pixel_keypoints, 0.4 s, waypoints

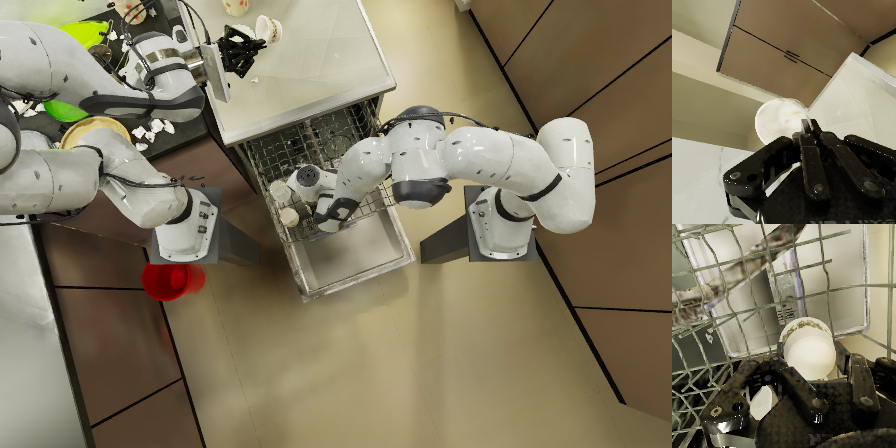R -78 -70 1423, 1 20 98, 15 97 -20, 58. L -194 -464 979, 80 -46 38, 3 66 75, 6. Camera 1129, 0 -18 -98

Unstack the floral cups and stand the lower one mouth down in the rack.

R476460507478465504480480510 L383253501426238498424227504
